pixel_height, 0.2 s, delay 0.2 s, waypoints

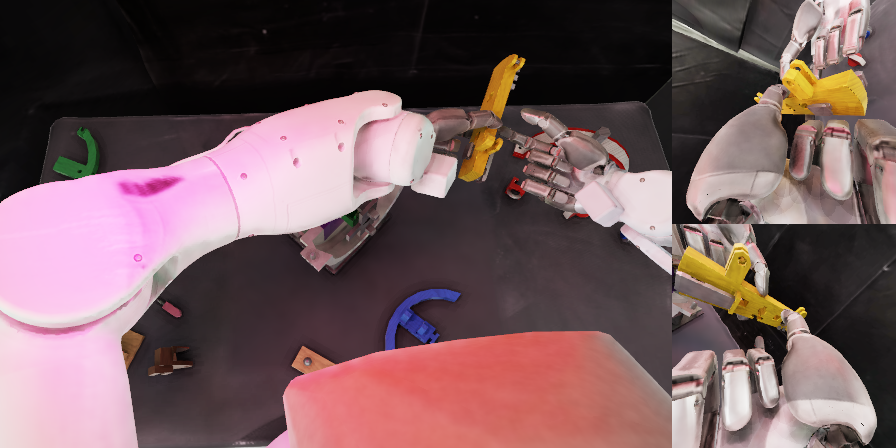R 256 577 375, -85 -24 46, 16 -97 -20, 52, tips -53 -64 201, -50 -127 201, -25 -78 96, -5 -81 91, 14 -87 81. L 208 569 362, 98 18 10, -20 95 24, 42, tips -49 70 198, -49 123 198, -26 76 99, -5 79 94, 13 84 84. Camera 803, 0 93 37, 100 0 0

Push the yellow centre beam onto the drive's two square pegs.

R515127226499501500503t500500500i500501500m500500500 L489133231494496495487t500500500
